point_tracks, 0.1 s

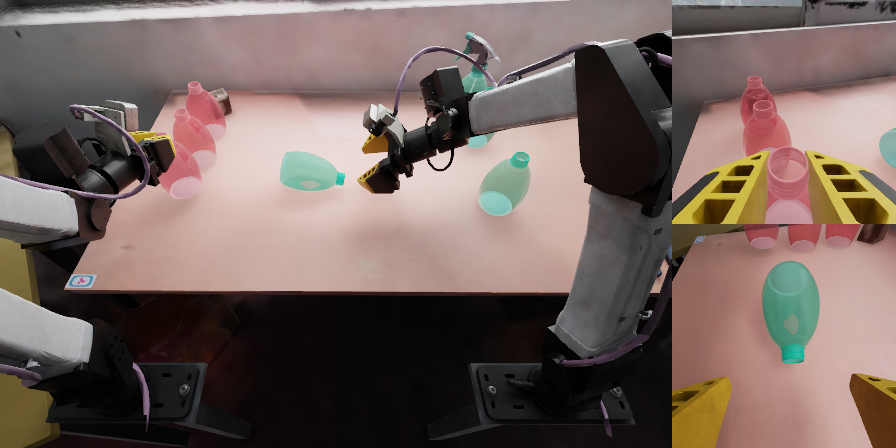R 59 -118 656, -83 23 50, 14 -79 59, 87. L -322 -154 608, 32 -65 68, 95 24 -22, 24. Camera 545, -1 -59 -81
0: (424.7, 142.8, 0.596)
1: (363.5, 183.7, 0.625)
2: (368.2, 146.6, 0.688)
10: (108.5, 176.3, 0.526)
11: (170.4, 142.1, 0.604)
12: (150.3, 137.7, 0.613)

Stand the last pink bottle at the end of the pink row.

0: (410.1, 150.9, 0.621)
1: (351.3, 186.7, 0.651)
2: (356.3, 152.8, 0.707)
10: (113.5, 180.3, 0.536)
11: (172.4, 143.5, 0.609)
12: (154.5, 138.8, 0.617)
